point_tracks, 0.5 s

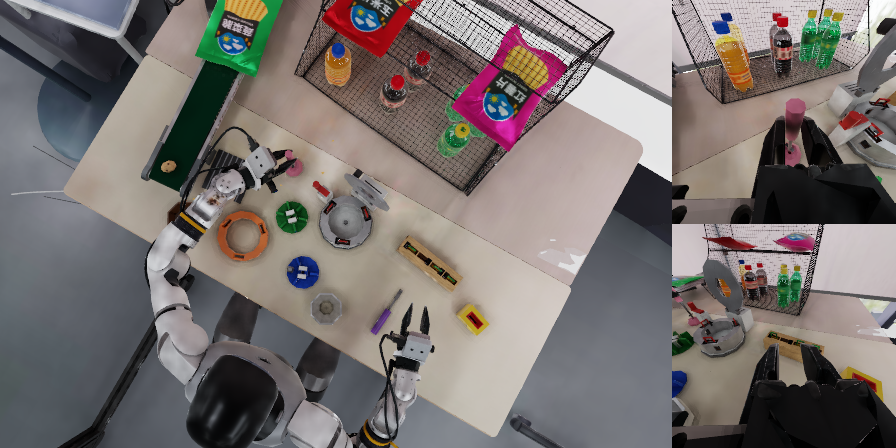R 174 181 1104, 24 -89 40, 97 25 -3, 23. L -102 -152 1173, 79 -45 41, 52 85 -8, 16. Camera 1268, 0 -9 -100
0: (407.8, 365.7, 1.056)
1: (408.2, 306.8, 1.104)
2: (428.1, 311.9, 1.103)
10: (244.7, 178.7, 1.124)
11: (294.9, 163.1, 1.172)
12: (286.7, 149.8, 1.175)

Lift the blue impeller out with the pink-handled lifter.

0: (407.8, 365.7, 1.056)
1: (408.0, 306.7, 1.104)
2: (428.4, 312.0, 1.103)
10: (244.0, 178.7, 1.128)
11: (292.3, 160.5, 1.177)
12: (287.7, 153.1, 1.178)
